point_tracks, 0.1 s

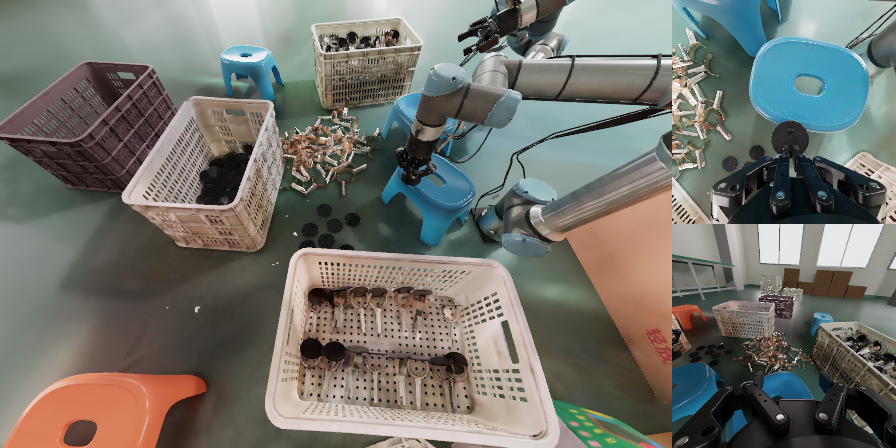R 454 -649 887, -85 23 46, 2 -88 47, 87. L 231 -147 772, 0 53 85, 72 59 -37, 9. Camera 837, 0 -52 -85
0: (498.6, 26.4, 0.831)
1: (463.7, 54.6, 0.862)
2: (457.1, 38.8, 0.912)
10: (419.5, 148.0, 0.670)
11: (412.4, 180.3, 0.767)
12: (404.8, 175.6, 0.778)

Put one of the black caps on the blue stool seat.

10: (445.7, 131.1, 0.714)
11: (434.8, 162.9, 0.812)
12: (429.6, 160.0, 0.820)
